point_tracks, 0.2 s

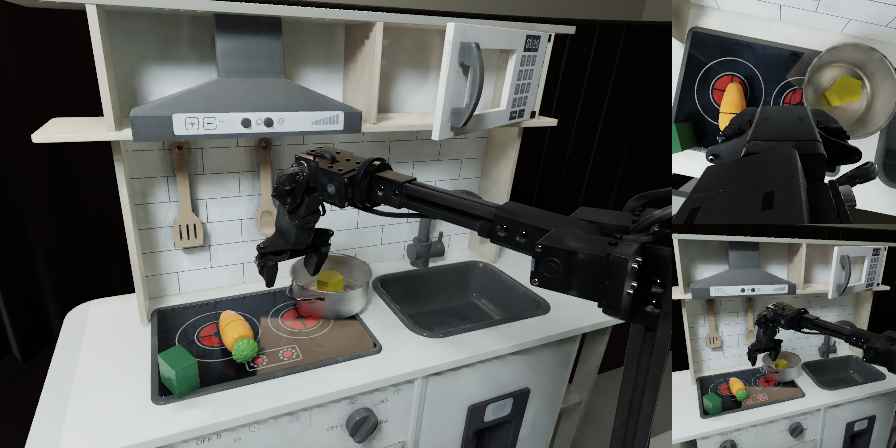R -57 57 544, -23 73 65, 84 -19 51, 55. Camera 356, 3 -93 -37
0: (308.4, 196.1, 0.466)
1: (262.8, 276.8, 0.525)
2: (316.4, 262.5, 0.563)

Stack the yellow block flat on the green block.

0: (347.7, 192.5, 0.499)
1: (300.1, 265.0, 0.564)
2: (350.6, 254.2, 0.598)
